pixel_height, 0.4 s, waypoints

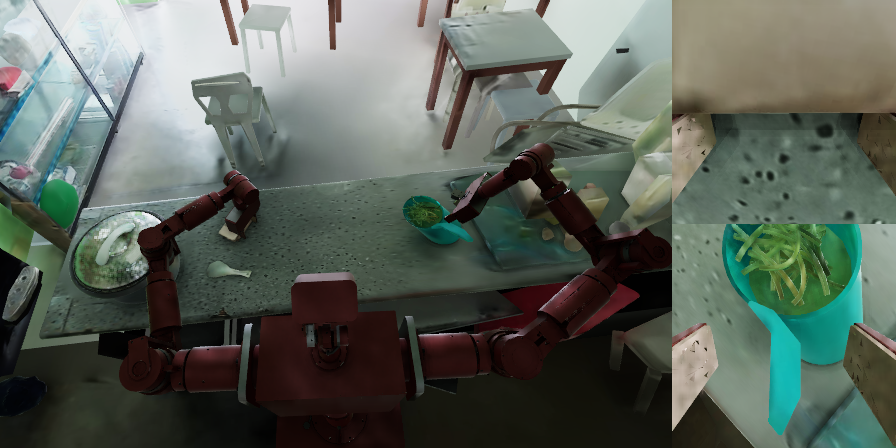R 346 914 639, -31 93 21, 57 0 82, 62. L -351 1105 712, -7 100 3, 41 0 91, 70. Camera 1124, -2 84 55, 100 2 0

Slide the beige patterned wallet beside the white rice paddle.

R454211210500500500499 L243224032500500501501
